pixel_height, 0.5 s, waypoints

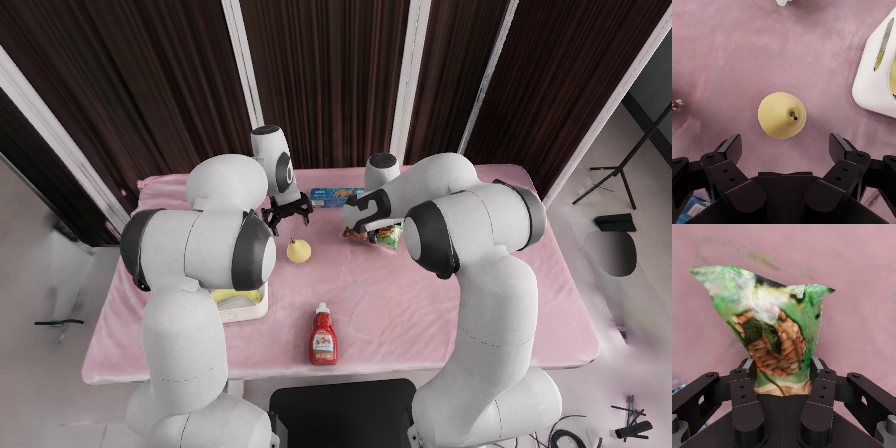R 100 1050 698, 0 100 0, -30 0 -95, 49. L -155 971 663, 9 97 -22, -91 -1 -41, 85. Camera 1102, -2 82 57, 100 2 0

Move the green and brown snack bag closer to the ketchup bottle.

R381259047500500500499 L291228131500500500501
